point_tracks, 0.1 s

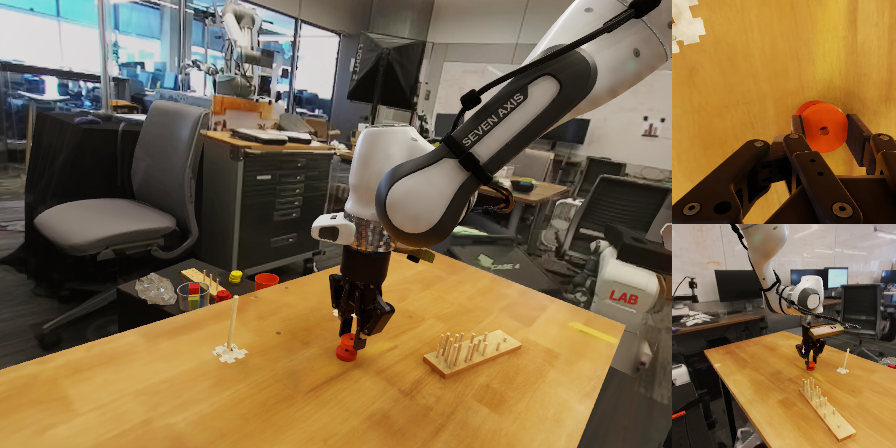R 28 189 633, -13 95 29, 59 31 -75, 36. Camera 401, 13 -95 -30
0: (363.4, 271.3, 0.597)
1: (342.8, 327.9, 0.653)
2: (363.3, 345.6, 0.612)

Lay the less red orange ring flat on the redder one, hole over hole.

0: (358.7, 277.0, 0.598)
1: (345.2, 338.5, 0.641)
2: (352.3, 345.1, 0.625)
